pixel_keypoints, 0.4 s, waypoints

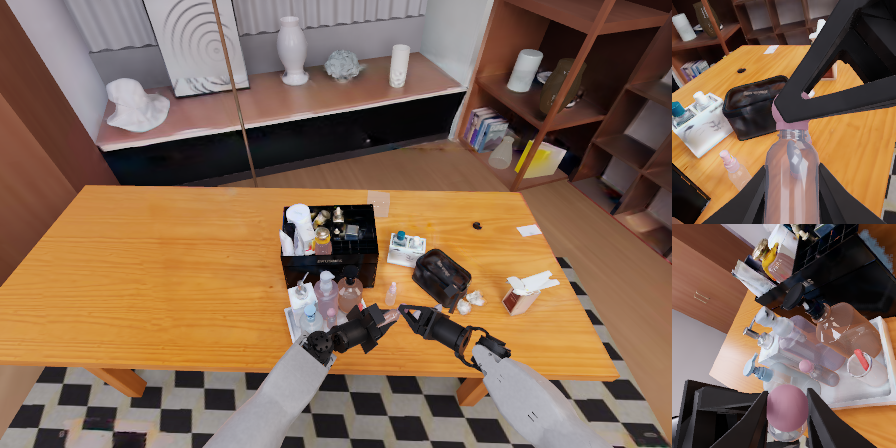R 173 212 826, -72 -31 62, 55 30 78, 23. L 133 237 838, 84 -18 51, 44 78 -45, 29. Base. Camera 999, 0 -68 -73

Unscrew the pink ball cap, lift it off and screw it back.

R615663531568625512570625493 L509641517553643503551632494 B500500500
